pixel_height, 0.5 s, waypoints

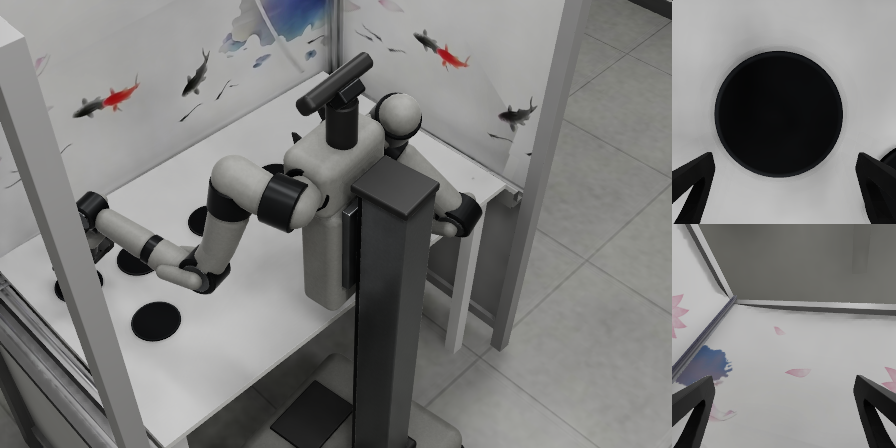R -64 1212 1484, -50 -86 -5, 50 -33 80, 89. L -586 1510 1305, -29 94 16, 48 0 88, 89. Base. Camera 1573, 0 72 69, 100 0 0

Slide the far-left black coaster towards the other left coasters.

R307120361500500500499 L082269064500500500499 B525502503
